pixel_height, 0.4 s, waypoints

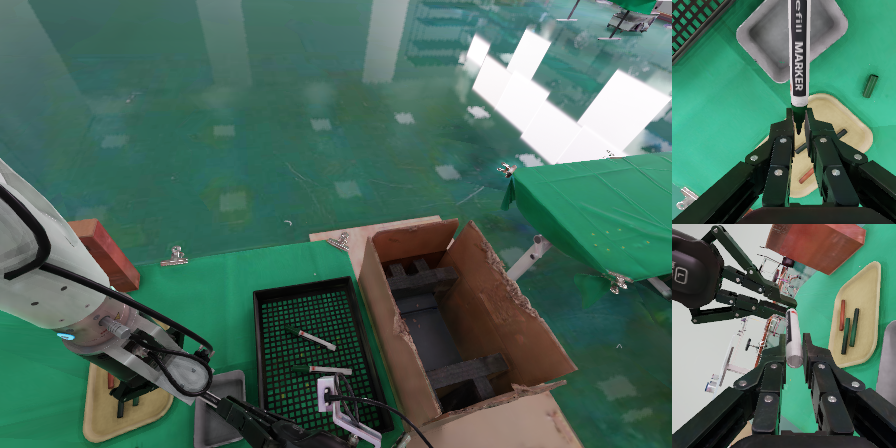R -133 570 93, -90 9 42, 23 92 30, 13. L -236 572 136, -1 100 1, -43 0 -90, 9. Camera 778, 6 75 65, 100 -7 0

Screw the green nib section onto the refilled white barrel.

R228406208420508537487 L177379205500501500491
